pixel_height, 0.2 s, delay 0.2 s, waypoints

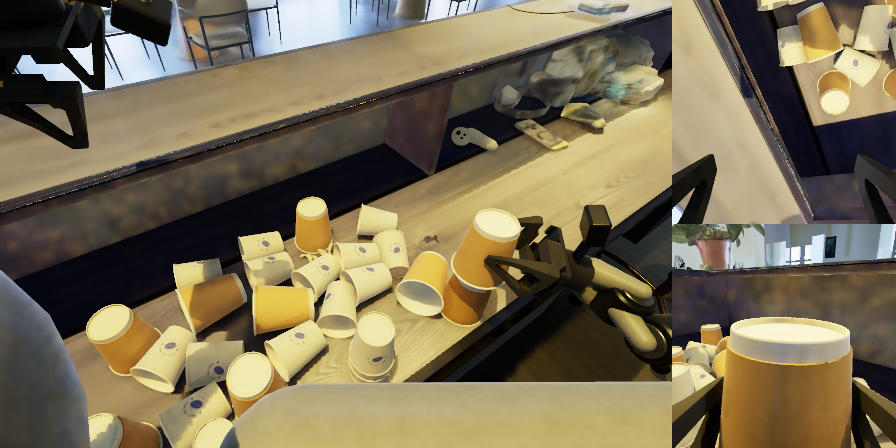R 240 383 335, -94 -19 30, 30 0 95, 73. L -256 158 321, -10 98 19, 19 21 -96, 89. Base. Camera 574, 0 71 70, 100 0 0

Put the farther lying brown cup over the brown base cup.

R491248180504498503498 L084107416502500501500 B500500500
